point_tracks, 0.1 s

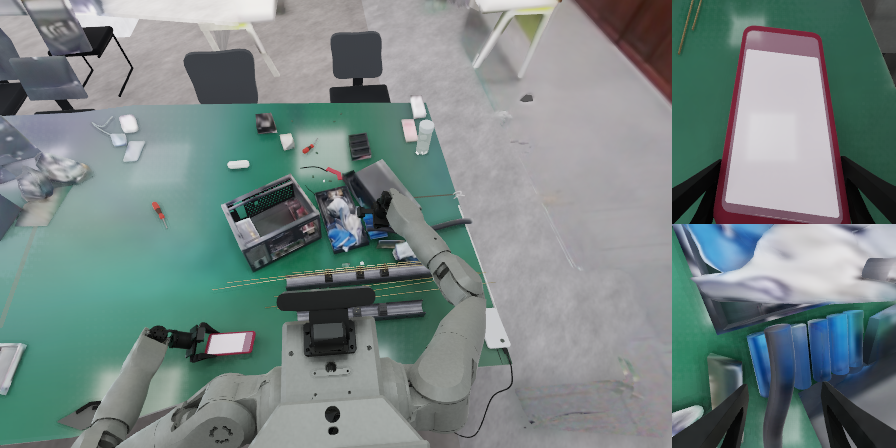R 176 -10 1534, -17 40 90, -4 -91 40, 52. L -452 449 1303, 78 31 54, 6 82 -56, 83. Camera 1382, -2 -56 -83
0: (384.0, 209.6, 1.427)
1: (376.7, 229.2, 1.520)
2: (375.3, 214.2, 1.549)
10: (182.3, 340.0, 1.238)
11: (213.1, 358.8, 1.274)
12: (216.9, 330.6, 1.332)

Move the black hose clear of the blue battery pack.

0: (383.0, 210.8, 1.434)
1: (375.9, 230.2, 1.527)
2: (374.5, 215.2, 1.556)
10: (179.7, 341.1, 1.244)
11: (211.2, 353.9, 1.292)
12: (213.5, 336.9, 1.327)
